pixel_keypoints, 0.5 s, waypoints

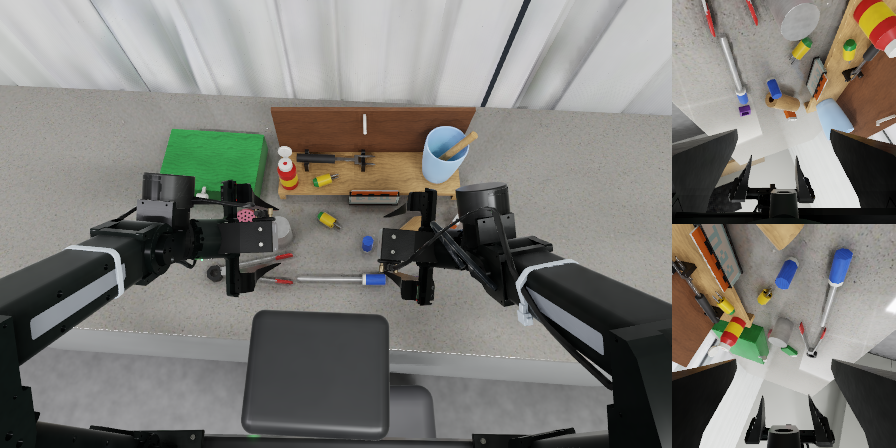R 87 32 690, -65 -2 76, -8 100 -3, 84. L -104 21 688, 69 0 72, -4 -100 3, 84. Camera 814, -2 -37 -93

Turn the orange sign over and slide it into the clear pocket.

R612531504550481500548577498 L374516510443472503440568502
